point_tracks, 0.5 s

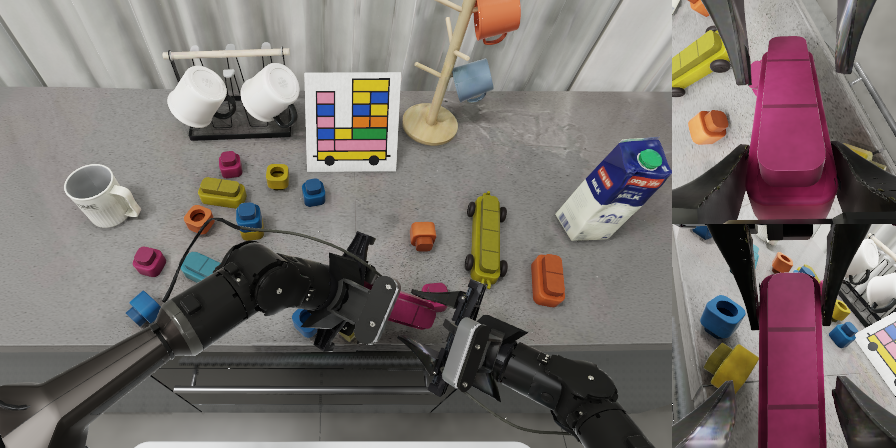R 115 134 607, -78 -31 55, 36 -93 -1, 63. L 49 106 612, 59 22 78, -35 94 0, 42. Camera 697, 1 -55 -84
0: (499.5, 358.0, 0.541)
1: (405.8, 344.7, 0.607)
2: (426.9, 290.6, 0.606)
10: (318.0, 289.5, 0.518)
11: (362.3, 317.9, 0.612)
12: (377.5, 277.8, 0.612)

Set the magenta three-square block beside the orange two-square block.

0: (472.4, 344.2, 0.560)
1: (384.4, 334.0, 0.626)
2: (404.8, 280.8, 0.627)
10: (318.0, 289.5, 0.518)
11: (367.4, 304.3, 0.612)
12: (372.3, 291.3, 0.612)
